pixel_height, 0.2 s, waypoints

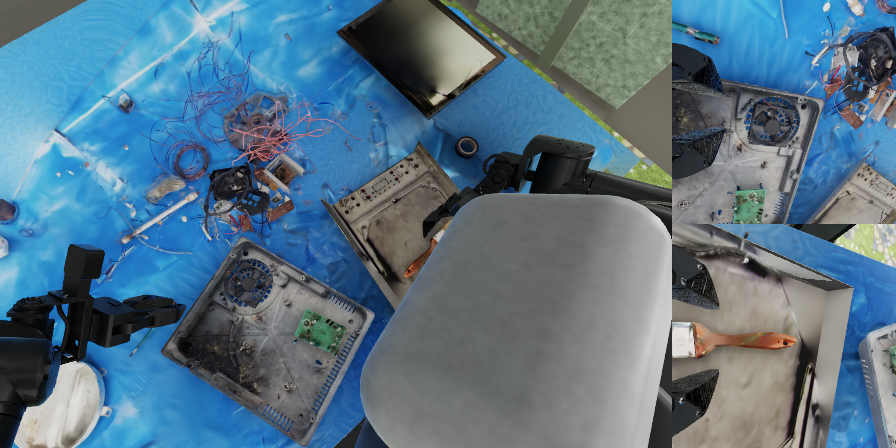R 241 884 241, -35 87 -36, -70 1 71, 61. L -318 763 86, 43 86 28, 88 -33 -34, 31. Camera 931, 0 95 32, 100 0 0

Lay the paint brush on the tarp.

R434247039500500500499 L175305167500500500499
